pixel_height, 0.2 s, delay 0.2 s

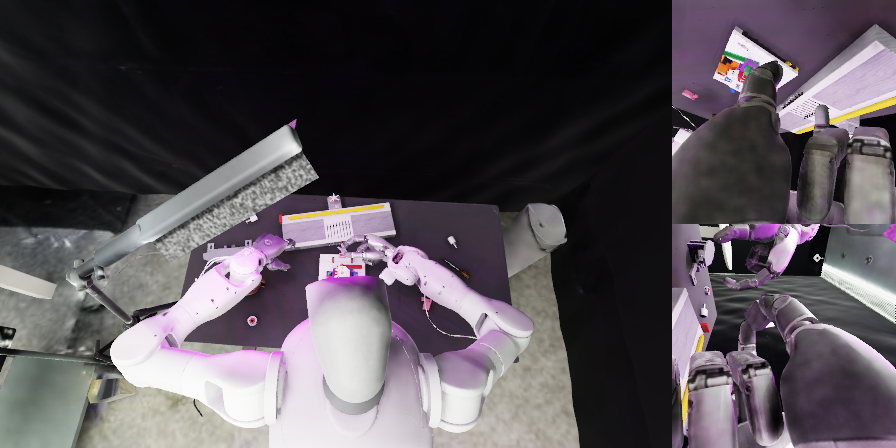R 25 1133 401, -97 4 -23, 16 -58 -80, 18, tips -42 -82 196, -42 -110 197, -26 -79 97, -5 -80 91, 14 -85 82. L -171 1180 398, 24 97 2, 16 -6 98, 55, tips -48 71 195, -48 138 196, -22 83 95, -3 85 90, 15 90 78. Camera 1301, -1 91 40, 100 1 0

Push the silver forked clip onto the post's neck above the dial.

R343251175498498502482i500500500 L288257122500500500502t500500500i500500500m500500500
